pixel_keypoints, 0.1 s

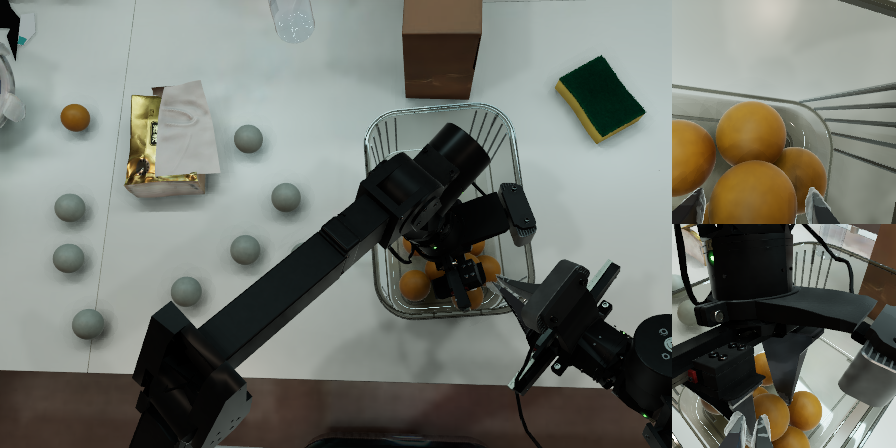R 186 70 703, -66 -49 57, 66 -74 12, 6. L 158 51 787, 48 40 78, 15 84 -53, 45. Camera 845, -8 -26 -96

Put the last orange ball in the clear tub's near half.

R765701516663619523678594524 L583488446628584455612508457
